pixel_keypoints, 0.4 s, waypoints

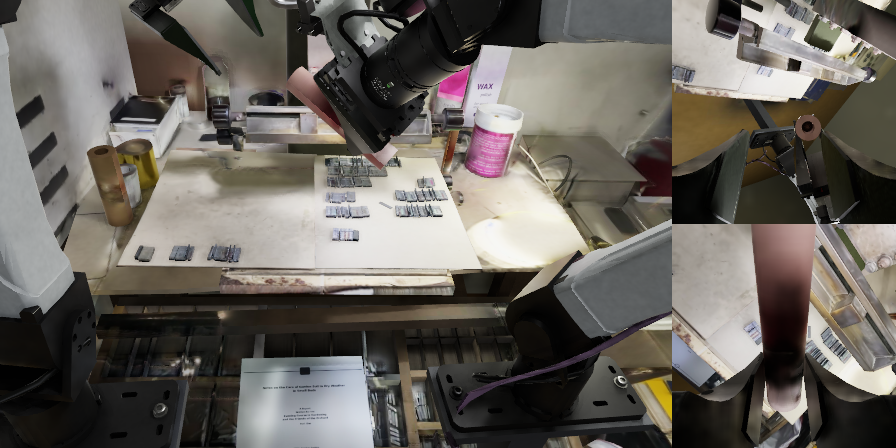R 30 -106 561, -46 13 88, 61 -68 42, 32. L -123 -210 555, 38 51 77, 72 -69 10, 63. Camera 544, 5 -79 -61

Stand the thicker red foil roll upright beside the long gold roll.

R577319480507360495518344469 L334111471432197465384268463
